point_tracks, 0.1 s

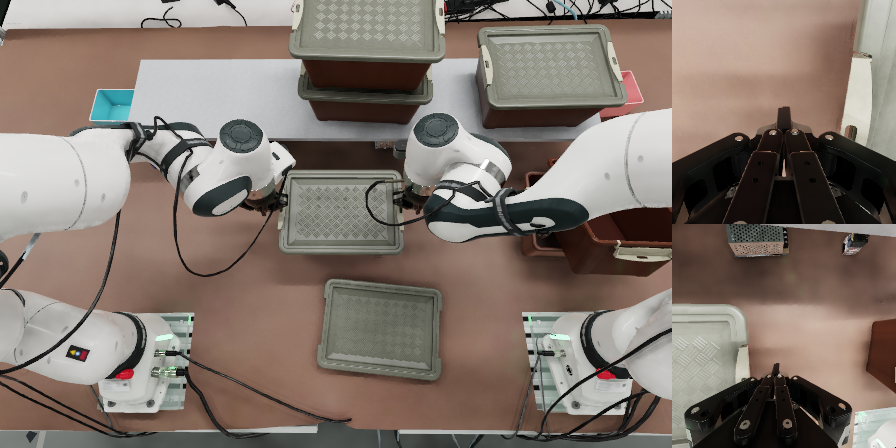R 199 -36 976, 11 32 94, 99 -2 -11, 0. L -177 -32 986, -6 32 94, 100 4 5, 0. Camera 1036, -3 -32 -95
0: (422.4, 189.3, 0.864)
1: (413.7, 209.2, 0.978)
2: (422.1, 209.0, 0.975)
10: (258.1, 191.3, 0.873)
11: (268.1, 211.1, 0.986)
12: (259.8, 210.8, 0.985)

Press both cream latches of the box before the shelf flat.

0: (418.0, 190.2, 0.862)
1: (409.7, 210.1, 0.976)
2: (418.2, 209.9, 0.974)
10: (264.7, 190.9, 0.873)
11: (274.1, 210.9, 0.986)
12: (265.9, 210.6, 0.985)
